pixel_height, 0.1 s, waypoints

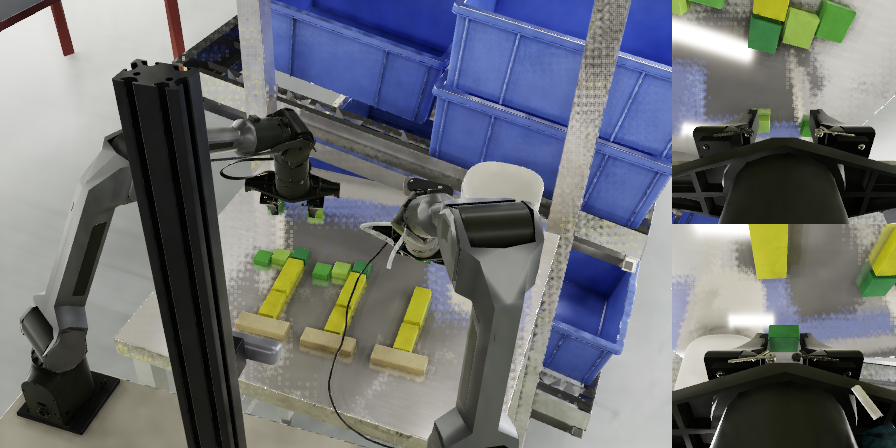R 142 812 955, 14 79 60, -95 -6 30, 26. L -82 823 1086, -3 93 36, -100 -5 6, 54. Camera 887, 0 62 78, 100 1 0

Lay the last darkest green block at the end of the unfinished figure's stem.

R424274026487500497489 L315186066505504493501
